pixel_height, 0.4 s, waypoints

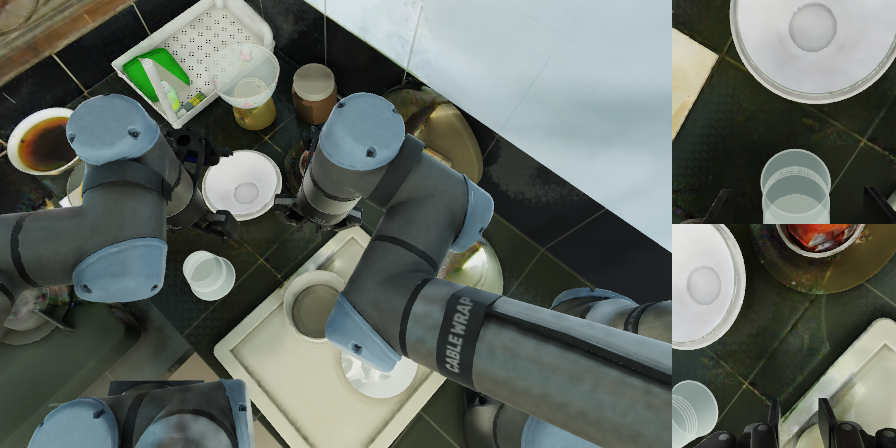R -39 619 247, -23 97 6, 97 23 -7, 30. L -225 630 237, -3 100 3, 98 4 -19, 87. Camera 759, 1 93 38, 100 -1 0

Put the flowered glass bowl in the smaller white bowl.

R353282152497472480499 L223138186511572512443
